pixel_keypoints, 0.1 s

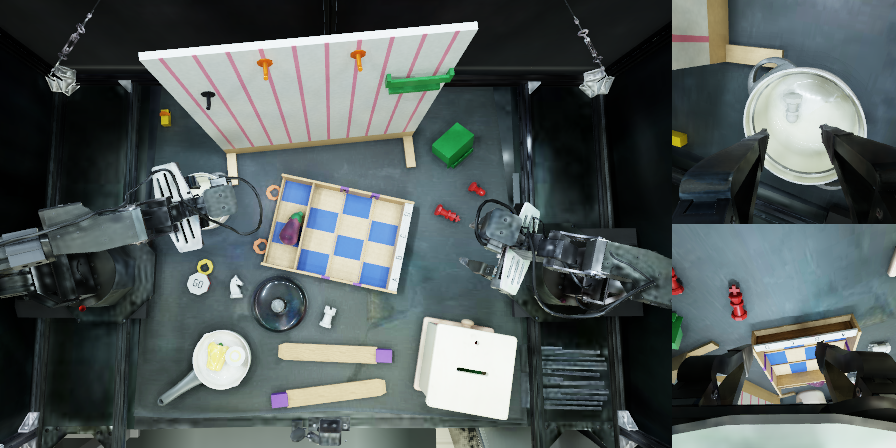R 254 37 726, -55 -6 83, -37 91 -18, 59. L -262 -48 763, 12 -23 97, 23 95 19, 37. Camera 855, 1 -11 -99

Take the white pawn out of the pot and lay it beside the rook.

R701541500 L332477514367482512360444515
